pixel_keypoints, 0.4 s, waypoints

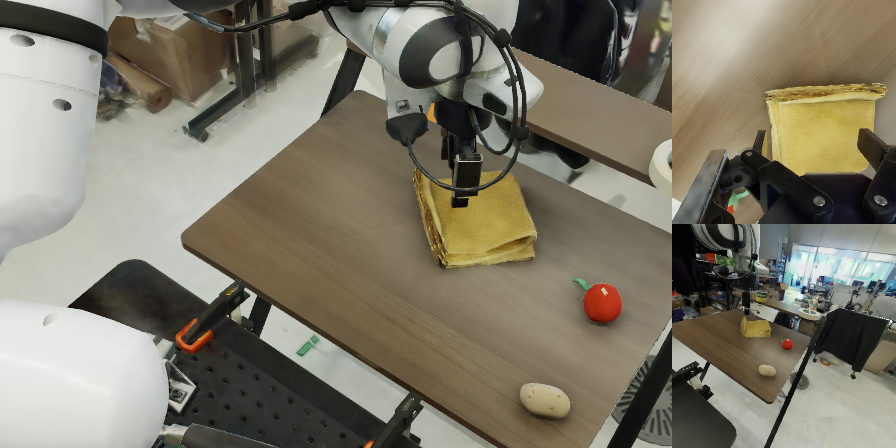R 158 -56 1183, -1 68 73, -7 -73 68, 89. Camera 943, 0 -68 -73

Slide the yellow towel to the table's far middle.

R625335498622478500609398497
